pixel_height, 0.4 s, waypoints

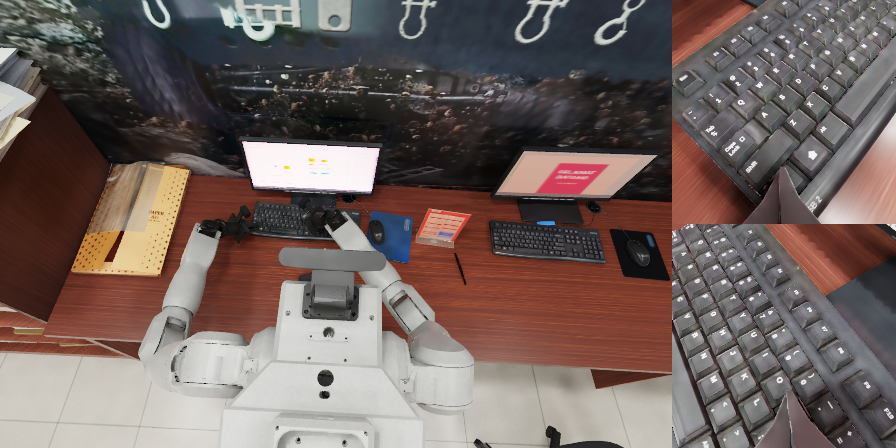R -102 1295 777, -62 65 44, 58 0 81, 0. L -305 1301 740, 63 63 45, 59 0 -81, 0. Camera 1331, 2 86 50, 100 -2 0

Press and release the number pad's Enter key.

R316218074498515498500 L252224051499499500500
